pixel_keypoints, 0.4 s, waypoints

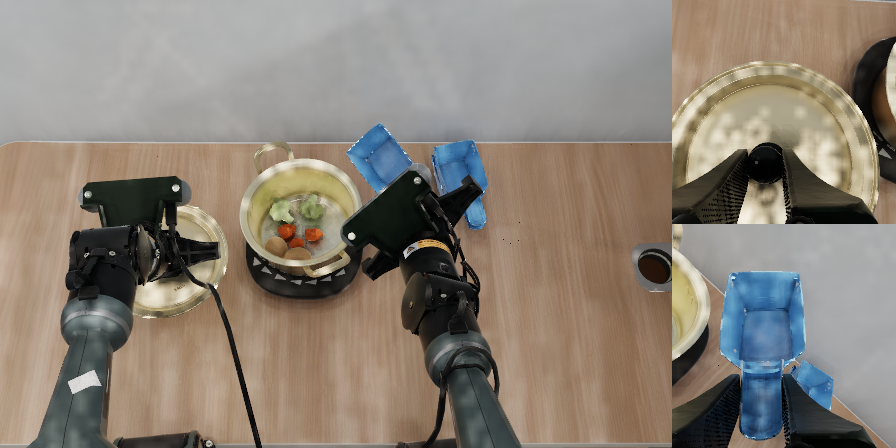R 91 -31 931, -8 -51 86, 72 -62 -30, 25. L -220 34 930, -3 -2 100, 100 -8 3, 22. Camera 976, 0 -44 -90

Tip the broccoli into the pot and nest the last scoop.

R599535503571473502584460513 L334513474366508476350507478
